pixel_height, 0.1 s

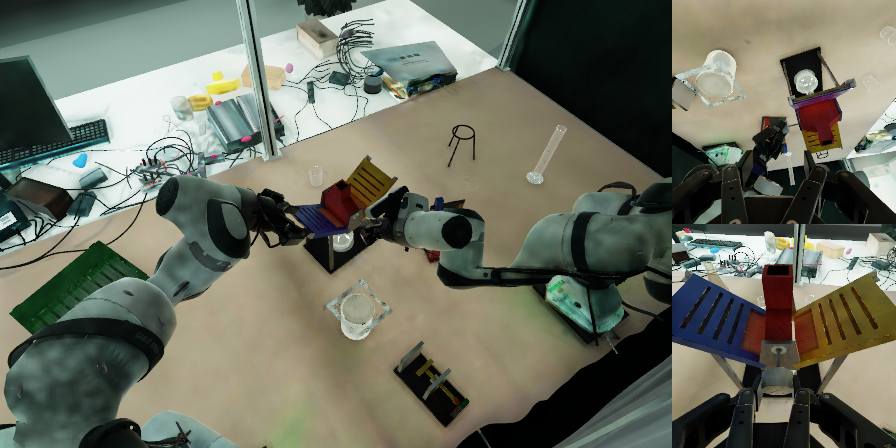R 86 948 702, -48 67 57, 76 0 65, 36. L -86 780 594, 57 71 41, -45 -14 88, 63. Camera 1154, 0 80 60, 100 0 0

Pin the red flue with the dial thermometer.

R365224207499500500465 L301221373500500500499
